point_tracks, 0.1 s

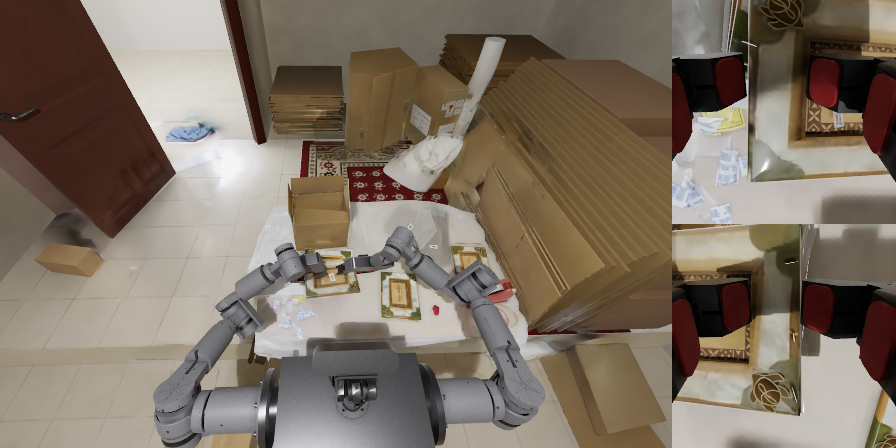R 81 223 1303, -22 28 94, 97 -2 23, 23. L -118 249 1287, 11 37 92, 98 -18 -5, 33. Camera 1256, 2 -64 -77
0: (360.3, 267.2, 1.190)
1: (348.6, 270.7, 1.298)
2: (357.1, 270.2, 1.307)
10: (305.7, 271.2, 1.177)
11: (316.5, 275.5, 1.286)
12: (305.7, 277.3, 1.289)

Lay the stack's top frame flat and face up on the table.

0: (361.4, 268.8, 1.186)
1: (350.4, 272.2, 1.294)
2: (357.1, 271.8, 1.302)
10: (306.3, 272.2, 1.174)
11: (316.2, 276.9, 1.283)
12: (307.4, 278.4, 1.285)
